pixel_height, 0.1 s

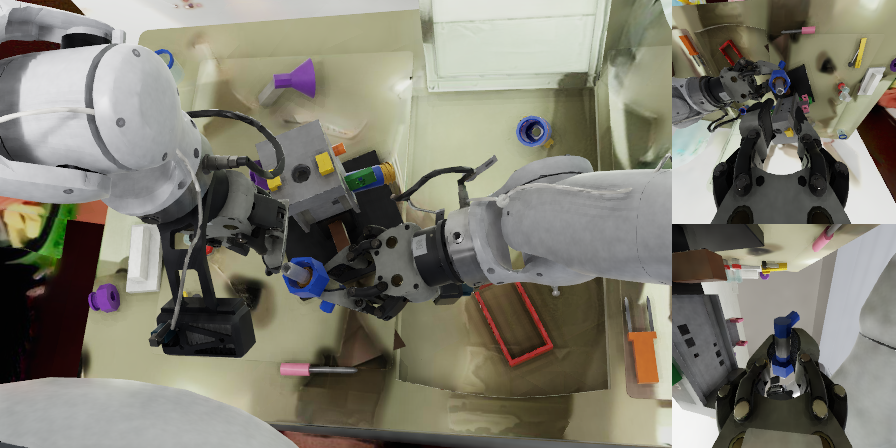R -177 718 196, -95 31 -10, 11 1 -99, 19. L -209 592 206, 13 99 -3, -99 13 8, 25. Camera 847, -21 92 34, 97 23 0

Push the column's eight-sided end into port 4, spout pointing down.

R350272119508505490481 L270216257501496501501
